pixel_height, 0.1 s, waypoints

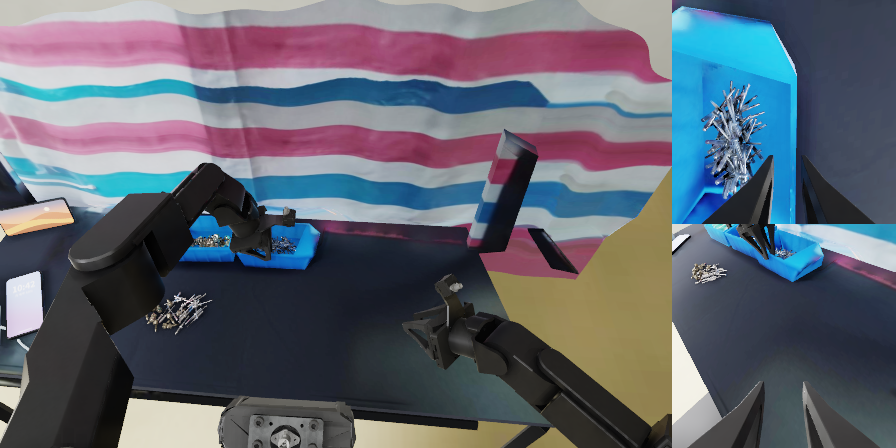R 154 741 367, -65 57 51, 71 20 68, 28. L -127 835 574, 35 93 -6, -2 -5 -100, 19. Camera 883, 2 79 62, 100 -3 0

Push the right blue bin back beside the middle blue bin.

R414323142499500501501 L265249062500500500503
